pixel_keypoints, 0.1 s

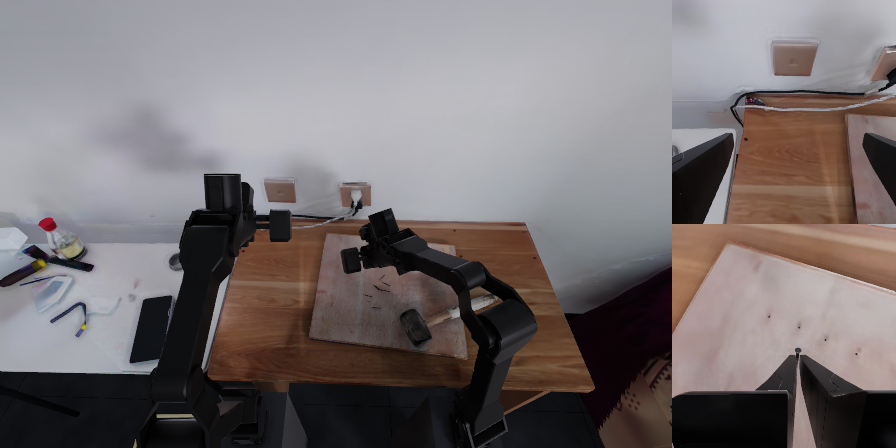R 87 90 939, -27 12 95, 94 -15 29, 1. L -180 -9 732, 2 -17 99, 100 1 -1, 86. Camera 838, 0 -63 -77

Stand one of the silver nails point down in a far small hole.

R543558517521542511525540509 L401510500442494500393494500
